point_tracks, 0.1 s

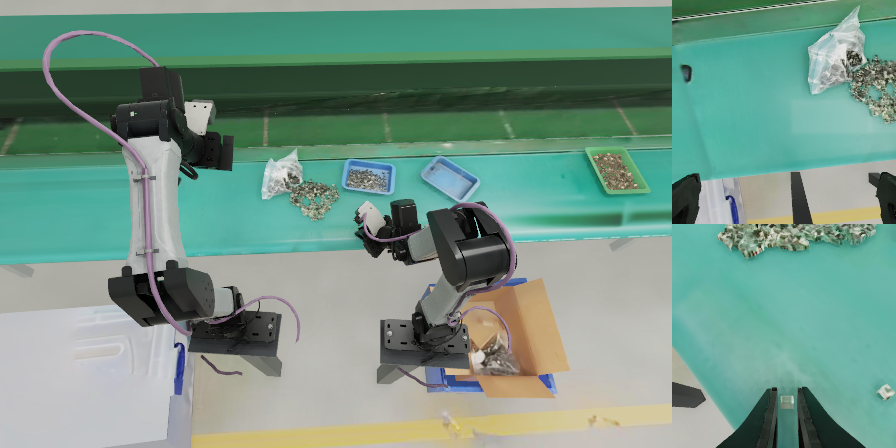R 68 24 992, -61 -11 79, 64 -66 40, 10. L -269 -140 742, 0 0 100, 100 6 0, 90. Camera 894, 2 -48 -87
0: (391.6, 238.5, 0.897)
1: (357.0, 236.1, 0.986)
2: (363.5, 229.0, 0.998)
10: (182.7, 144.0, 0.622)
11: (233.4, 158.8, 0.743)
12: (181.0, 155.4, 0.742)

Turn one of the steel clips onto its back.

0: (392.3, 236.1, 0.887)
1: (356.1, 235.1, 0.974)
2: (365.0, 225.4, 0.990)
10: (182.7, 144.0, 0.622)
11: (233.5, 158.8, 0.743)
12: (181.0, 155.4, 0.742)
